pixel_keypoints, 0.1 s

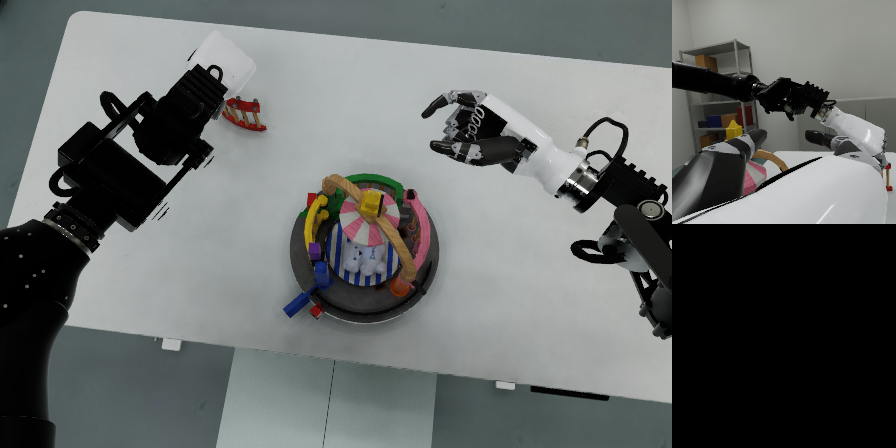R 112 -110 591, -95 2 -32, -15 -92 37, 34, tips -26 133 202, -32 182 214, -39 127 163, -60 130 156, -82 134 150. L -171 -205 807, -12 23 97, 45 -86 26, 28, tips 28 114 189, 30 179 200, 37 127 148, 58 132 142, 80 136 135. Camera 773, -1 -29 -96

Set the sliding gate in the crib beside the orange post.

R679365500601393498590329502t500500500i500500500m500500500l500500500 L388245504401287504385326503t500501500i500500500m500500500
